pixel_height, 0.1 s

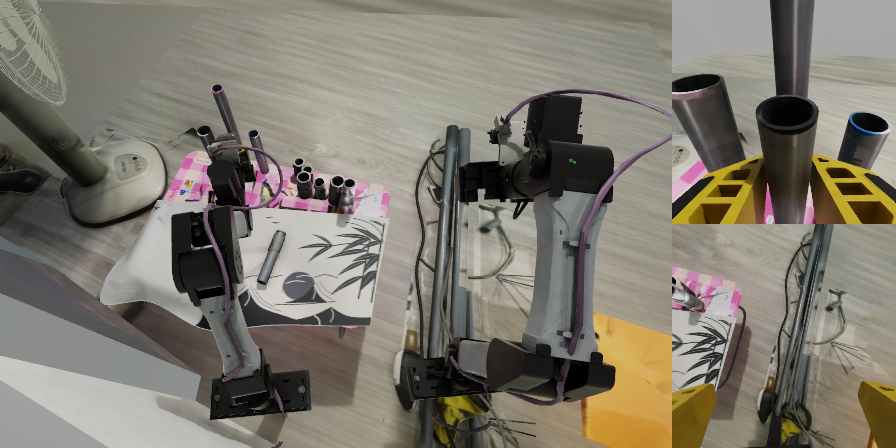R 270 584 394, -1 87 50, 100 -1 4, 94. L -277 765 630, -16 13 98, 99 0 16, 27. Camera 904, -2 88 48, 100 2 0

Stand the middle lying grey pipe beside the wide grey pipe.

R493185321500500500501 L233152129499500500473
